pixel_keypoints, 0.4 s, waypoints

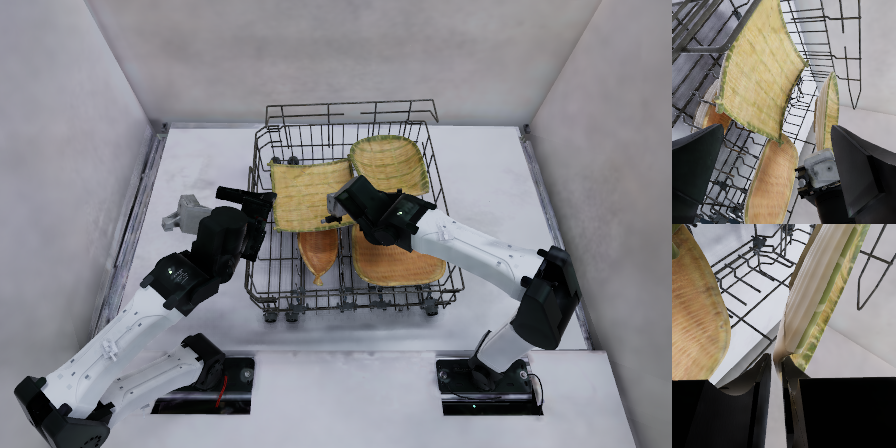R 133 -55 896, 12 -34 93, -6 -94 -33, 8. L -148 -17 828, 7 -53 84, 32 -79 -52, 91. Camera 952, 1 -53 -85

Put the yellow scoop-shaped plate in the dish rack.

R561492502564463495564450495 L413539500434450497422520502
